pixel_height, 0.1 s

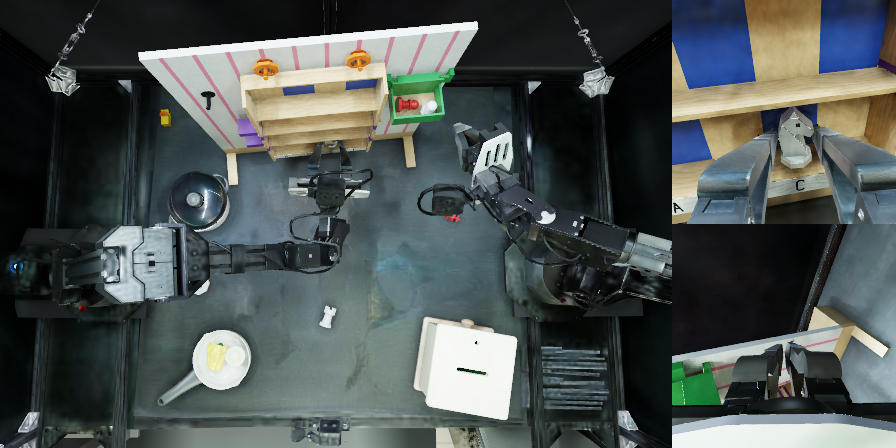R 223 651 224, -37 50 79, 20 87 -45, 0. L 0 740 239, 5 1 100, 100 0 -5, 23. Camera 855, 1 99 11, 100 -1 0

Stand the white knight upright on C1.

R461134201499500499500 L332141113500500500477
